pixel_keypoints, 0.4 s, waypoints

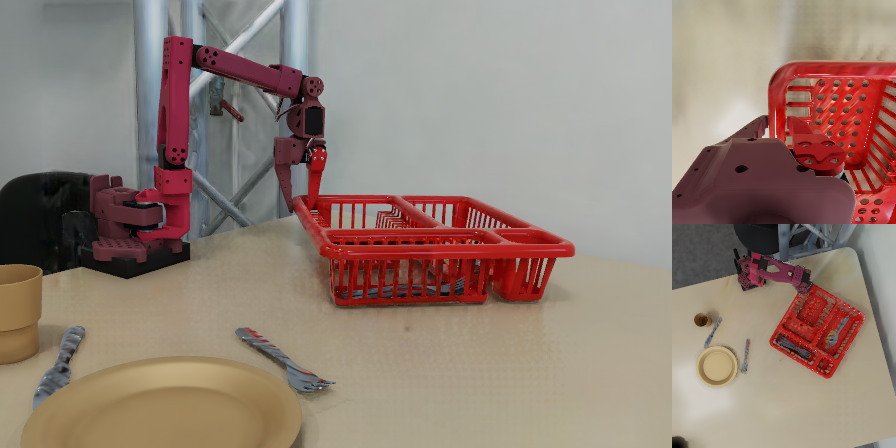R -44 -26 794, -5 98 21, 98 1 20, 15. Camera 219, 4 -97 -22

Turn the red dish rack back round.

R462338440451481441465481444
